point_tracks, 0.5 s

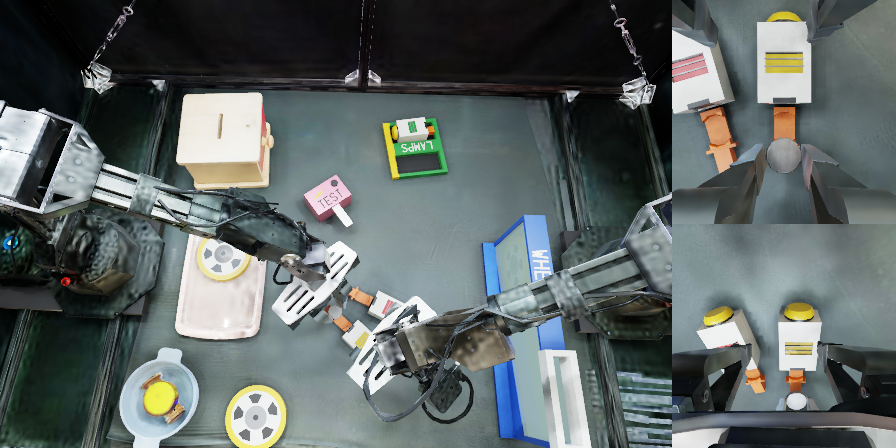R 68 190 706, -10 24 96, -69 68 -24, 56. L -3 149 731, 23 54 81, -69 68 -25, 23. Camera 784, -1 -36 -93
0: (393.3, 340.2, 0.590)
1: (391.8, 322.0, 0.715)
2: (361.4, 356.1, 0.697)
10: (315.4, 281.0, 0.633)
11: (325.4, 320.1, 0.725)
12: (342.8, 301.7, 0.736)

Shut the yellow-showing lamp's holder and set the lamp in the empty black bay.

0: (387.3, 346.8, 0.582)
1: (385.7, 327.6, 0.707)
2: (353.8, 362.0, 0.688)
10: (315.8, 281.0, 0.630)
11: (330.9, 315.3, 0.725)
12: (339.0, 306.7, 0.730)
